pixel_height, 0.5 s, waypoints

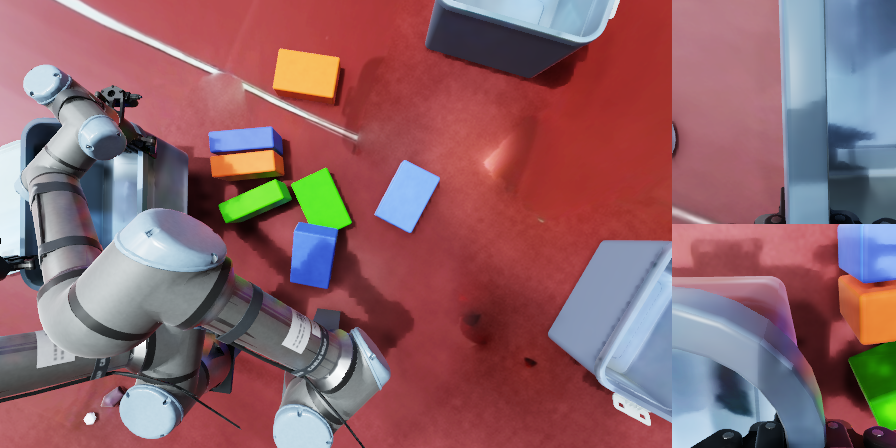R -583 859 170, -1 97 -24, 100 0 -4, 16. L -932 863 -131, 0 100 9, 100 0 -4, 16. Camera 1190, -6 100 -4, 100 6 0

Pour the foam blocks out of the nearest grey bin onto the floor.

R158156291500500500484 L054256286500500500484
